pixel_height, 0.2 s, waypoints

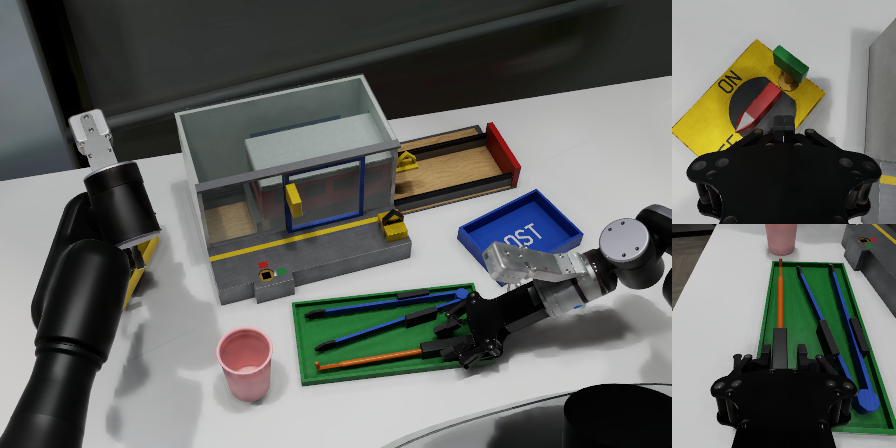R 146 929 588, -84 51 -15, -18 0 98, 27. L -284 870 713, -24 82 52, 91 -1 42, 0. Camera 951, 0 76 65, 100 0 0

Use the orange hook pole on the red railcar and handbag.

R448341022500500500499 L125237083500500501500
